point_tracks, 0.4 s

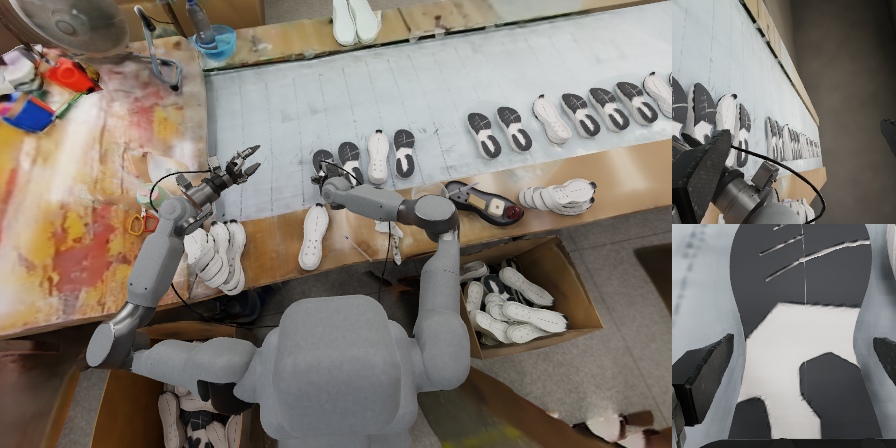R -41 -206 1307, -12 -31 94, 98 -17 7, 90. L -238 -215 972, 67 -62 41, 21 -38 -90, 90. Camera 1119, 0 -37 -93
0: (329.2, 179.9, 1.193)
1: (313.4, 177.1, 1.303)
2: (339.2, 172.9, 1.311)
10: (228.5, 176.6, 0.923)
11: (259.5, 144.7, 0.922)
12: (260.1, 165.0, 1.022)

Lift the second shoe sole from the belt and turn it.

0: (329.0, 180.3, 1.198)
1: (317.8, 176.8, 1.309)
2: (334.7, 174.0, 1.314)
10: (228.5, 176.6, 0.923)
11: (259.5, 144.6, 0.922)
12: (260.1, 165.0, 1.022)
